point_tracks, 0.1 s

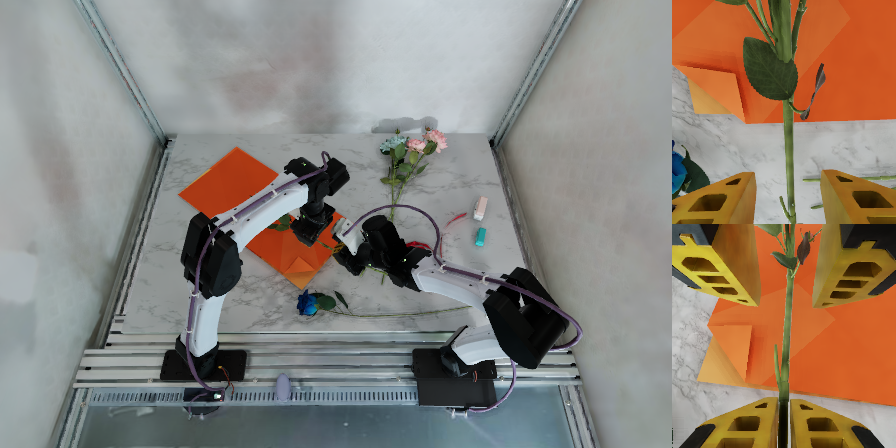R 4 68 944, -70 -5 72, 51 -73 45, 5. L -55 29 948, 0 51 86, 56 -71 42, 30. Camera 967, 1 -51 -86
0: (373.3, 255.4, 0.858)
1: (334.9, 254.1, 0.938)
2: (339.8, 246.7, 0.949)
10: (312.2, 210.3, 0.844)
11: (320.5, 228.2, 0.958)
12: (309.1, 242.4, 0.937)

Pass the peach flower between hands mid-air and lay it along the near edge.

0: (373.4, 256.0, 0.858)
1: (335.8, 254.1, 0.940)
2: (339.8, 248.1, 0.949)
10: (315.0, 214.6, 0.863)
11: (322.4, 232.2, 0.976)
12: (311.4, 245.8, 0.955)
